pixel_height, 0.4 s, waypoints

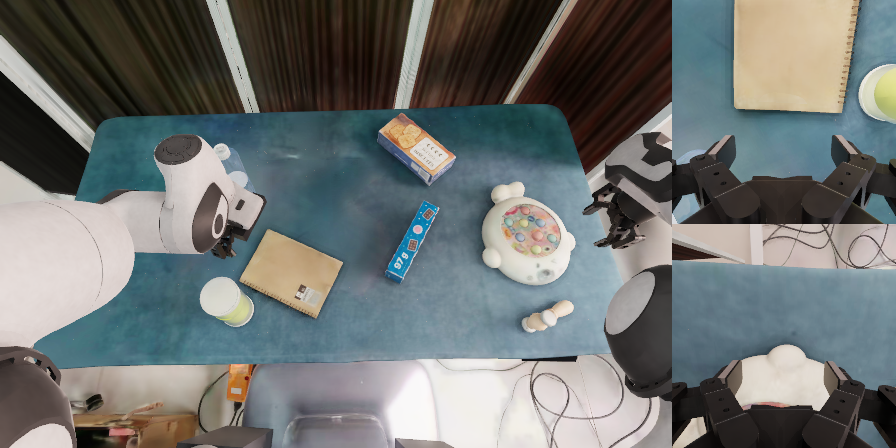R 589 782 338, -12 99 0, 5 0 -100, 72. L -234 763 315, 2 100 -2, -36 -1 -93, 85. Camera 869, -2 91 41, 100 2 0

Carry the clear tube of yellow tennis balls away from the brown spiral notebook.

R595227087500500500500 L225234197501460503501
